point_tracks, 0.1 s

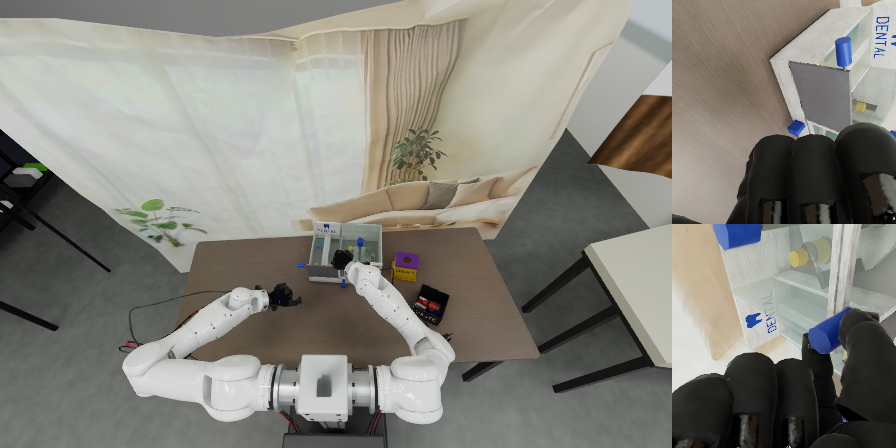R 40 171 1263, 14 37 92, 58 73 -38, 16, tips -18 -139 194, 0 -156 179, -18 -126 102, 0 -129 94, 5 -127 81. L -218 307 1241, -12 25 96, 94 -28 19, 79, tips -61 108 194, -43 209 195, -16 121 101, -5 122 92, 9 124 83. Camera 1317, -3 -62 -78
0: (341.9, 256.0, 1.153)
1: (342.8, 260.0, 1.270)
2: (347.7, 266.4, 1.256)
3: (-0.018, -0.139, 0.194)
4: (0.000, -0.156, 0.179)
5: (-0.018, -0.126, 0.102)
6: (0.000, -0.129, 0.094)
7: (0.005, -0.127, 0.081)
10: (283.9, 294.9, 1.126)
11: (296.5, 291.7, 1.250)
12: (274.0, 299.2, 1.231)
13: (-0.061, 0.108, 0.194)
14: (-0.043, 0.209, 0.195)
15: (-0.016, 0.121, 0.101)
16: (-0.005, 0.122, 0.092)
17: (0.009, 0.124, 0.083)

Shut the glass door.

0: (342.4, 255.6, 1.154)
1: (342.0, 257.9, 1.275)
2: (349.5, 267.8, 1.254)
3: (-0.026, -0.131, 0.197)
4: (-0.005, -0.165, 0.186)
10: (283.9, 294.9, 1.126)
11: (296.6, 291.6, 1.251)
12: (273.8, 299.2, 1.231)
13: (-0.060, 0.108, 0.194)
